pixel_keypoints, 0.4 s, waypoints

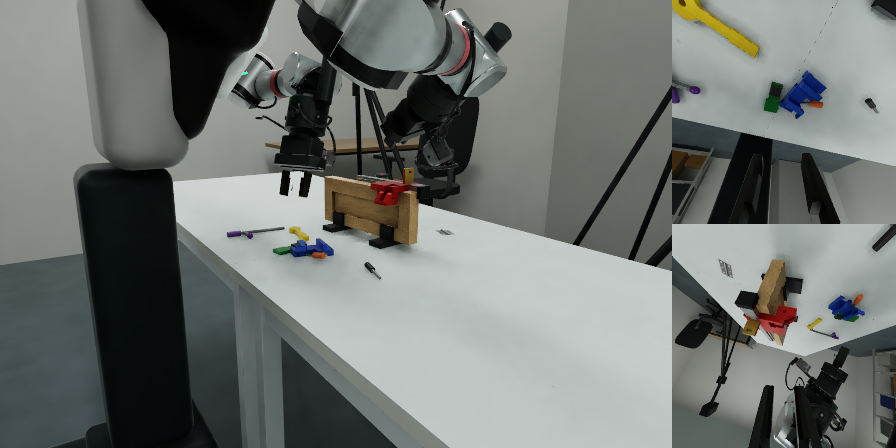R 121 -169 977, -23 49 84, -81 39 -44, 21. L -88 -70 1060, -2 99 12, 85 8 -52, 36. Camera 328, 0 -97 -25

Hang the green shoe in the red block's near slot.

R564291495549361487542375482 L445417499450503504437498511
